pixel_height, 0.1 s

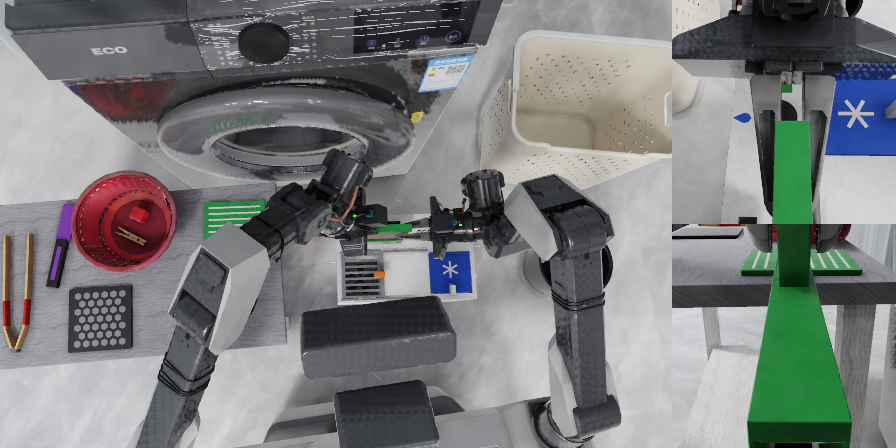R 129 1003 159, -91 42 -2, -3 -2 100, 6. L 66 929 157, 51 86 2, 3 1 -100, 9. Camera 1400, 0 99 17, 100 0 0

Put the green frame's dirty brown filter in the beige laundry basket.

R414232394499501499494 L371227472500500501491
